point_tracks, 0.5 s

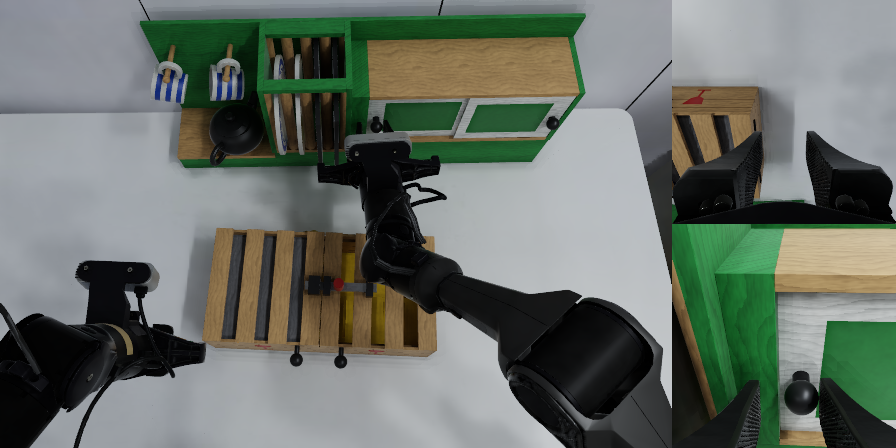R 52 -133 745, -7 -82 57, 100 -7 2, 31. L -222 145 626, 1 18 98, -100 -4 2, 33. Camera 799, 0 -35 -94
0: (382.6, 196.9, 0.677)
1: (355.0, 131.7, 0.745)
2: (390.3, 129.4, 0.746)
10: (107.0, 351.6, 0.508)
11: (129.1, 344.1, 0.627)
12: (173.4, 346.0, 0.626)

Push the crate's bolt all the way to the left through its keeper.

0: (389.2, 228.9, 0.661)
1: (360.5, 158.6, 0.727)
2: (396.2, 156.3, 0.728)
10: (107.0, 351.6, 0.508)
11: (128.8, 344.0, 0.627)
12: (173.7, 346.0, 0.626)
